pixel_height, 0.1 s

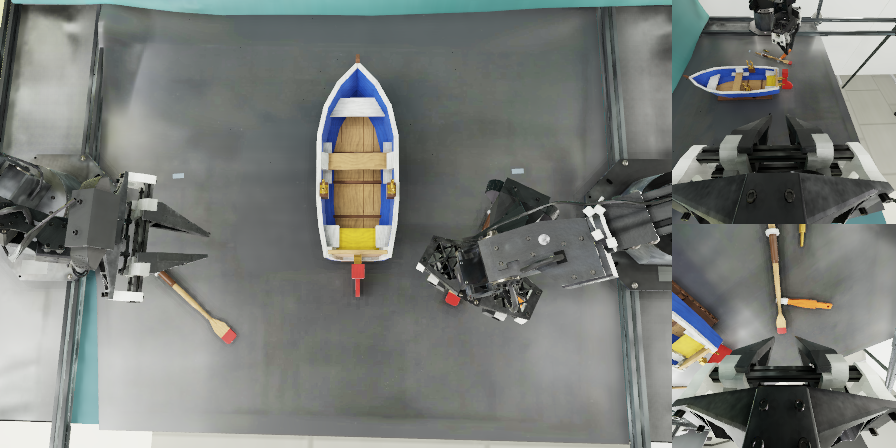R 163 744 39, 6 99 -10, 87 -10 -49, 34. L -196 639 90, 85 53 -4, -5 0 -100, 22. Camera 816, -3 98 18, 100 3 0

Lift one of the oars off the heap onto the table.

R461290069504498503501 L197245177500500500501
